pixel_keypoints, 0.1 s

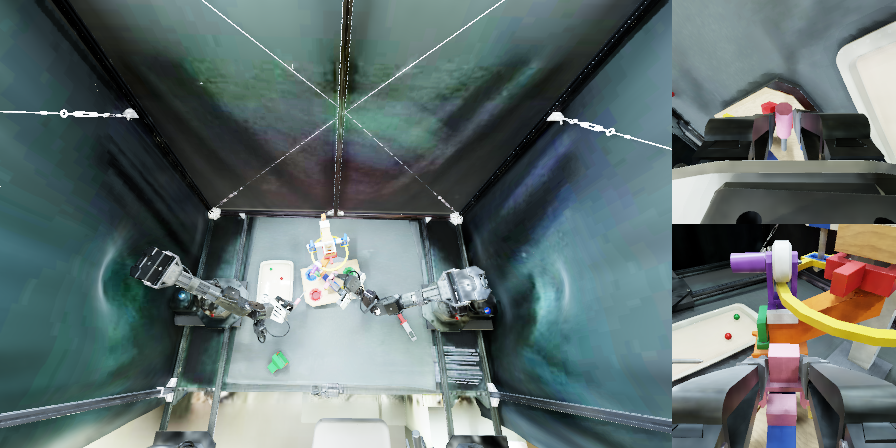R -14 212 1108, -77 -40 50, 60 -72 35, 19. L -170 319 1116, 59 19 79, -74 -28 61, 13. Camera 1240, 2 -44 -90

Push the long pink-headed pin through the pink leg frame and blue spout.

R521604500494583503498577497 L435623495457619491460623498
